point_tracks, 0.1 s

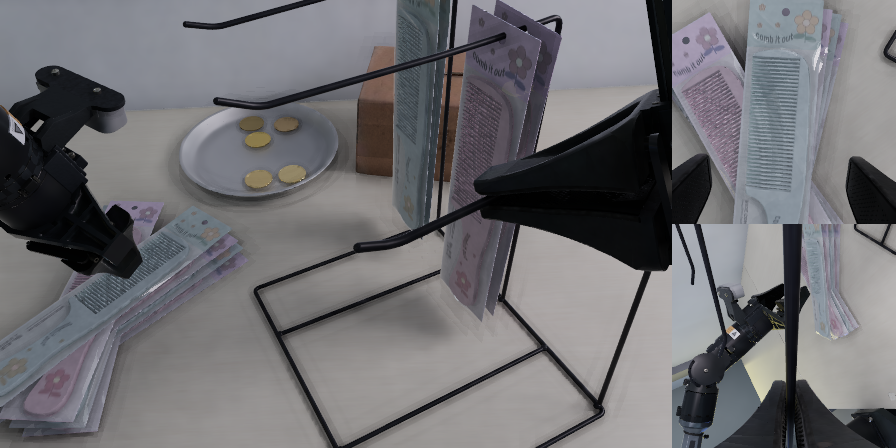R 78 -15 252, -76 5 65, 30 91 28, 4. L -206 14 495, 17 45 88, 82 43 -37, 73. Camera 450, -4 -72 -69
0: (899.7, 154.5, 0.173)
1: (509.0, 162.6, 0.248)
2: (520.7, 214.4, 0.255)
10: (-0.2, 164.0, 0.390)
11: (132.6, 264.6, 0.478)
12: (59.4, 216.7, 0.513)

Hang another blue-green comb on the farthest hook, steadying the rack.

0: (899.8, 153.9, 0.173)
1: (509.9, 167.4, 0.249)
2: (519.7, 210.3, 0.254)
10: (7.3, 161.9, 0.406)
11: (129.3, 274.4, 0.483)
12: (59.6, 230.7, 0.523)
